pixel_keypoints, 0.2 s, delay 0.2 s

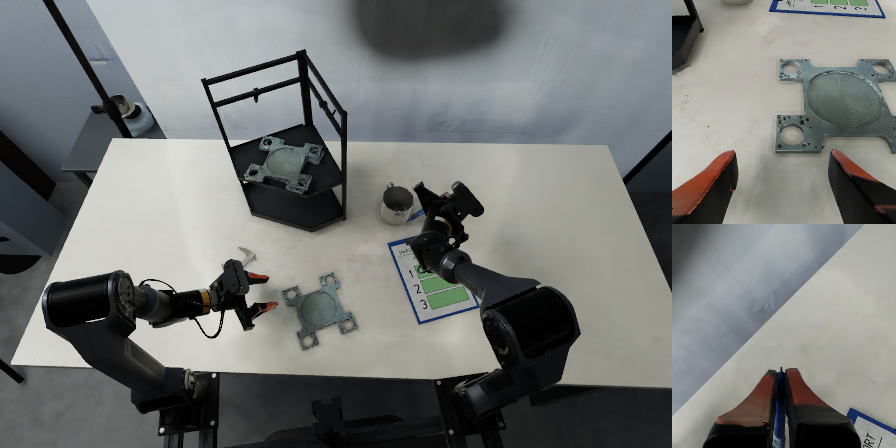R 256 -60 898, 35 -50 79, 67 72 16, 9. L -165 164 925, 79 0 62, 38 79 -48, 64. Camera 920, -2 -52 -86

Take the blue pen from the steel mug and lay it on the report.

R618515518599491540606497538 L383611500437627498427577502
